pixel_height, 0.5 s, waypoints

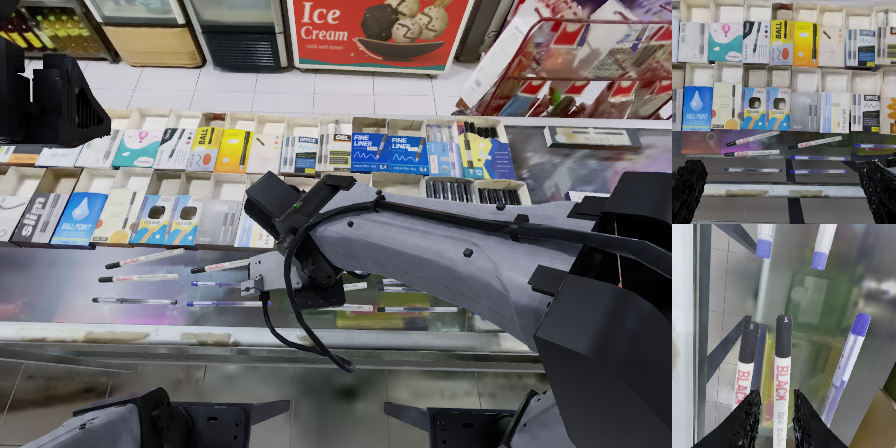R -32 525 149, -9 100 0, -14 -1 99, 22. L -261 228 218, 1 87 49, 100 0 -2, 94. Camera 558, 0 89 45, 100 0 0

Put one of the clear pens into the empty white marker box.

R309286026502501502499
